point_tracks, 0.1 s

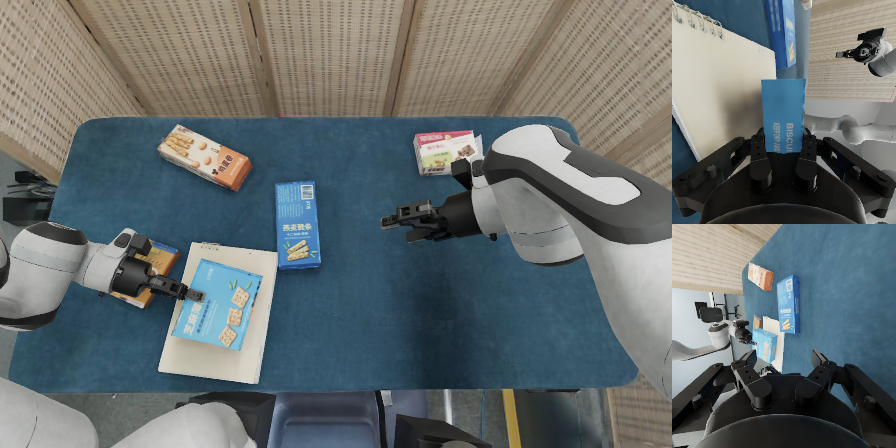R 116 12 698, -77 22 59, 63 28 72, 85. L -294 154 789, 90 36 24, 34 -26 -91, 45. Camera 873, 1 -35 -94
0: (460.1, 215.6, 0.626)
1: (382.6, 222.7, 0.660)
2: (411.5, 237.6, 0.736)
10: (138.5, 278.7, 0.760)
11: (196.8, 295.8, 0.759)
12: (196.8, 298.2, 0.818)

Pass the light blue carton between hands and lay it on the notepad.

0: (460.2, 215.5, 0.626)
1: (382.7, 222.6, 0.660)
2: (411.4, 237.5, 0.735)
10: (140.3, 278.4, 0.764)
11: (198.6, 295.2, 0.764)
12: (198.3, 297.5, 0.822)
